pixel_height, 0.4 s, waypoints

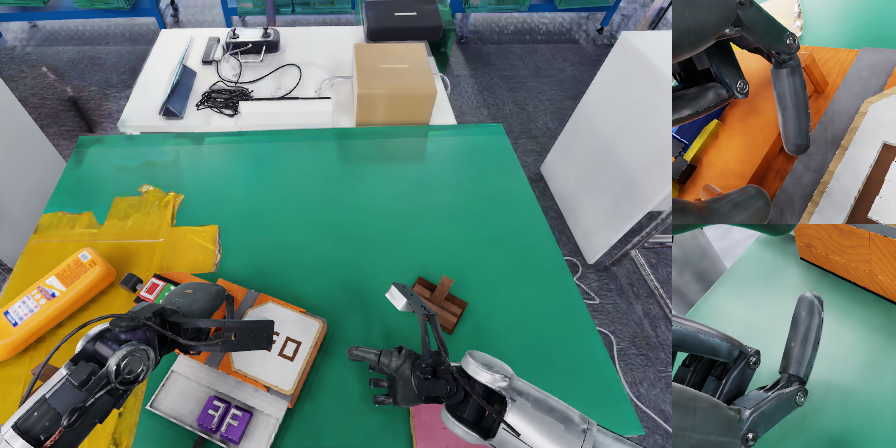R 34 661 207, -99 10 2, 11 98 15, 29, tips 76 129 62, 55 130 143, 33 95 74, 11 104 76, -11 113 68. L -192 662 256, 15 99 -5, -39 1 -92, 20, tips 45 -128 83, 5 -129 146, -10 -96 73, -31 -98 75, -50 -97 68. Camera 734, 1 81 59, 100 -1 0

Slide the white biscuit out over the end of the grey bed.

R354356073500500500505t500500500i500500500r500500500 L225332061500499501498m500500500l500500500
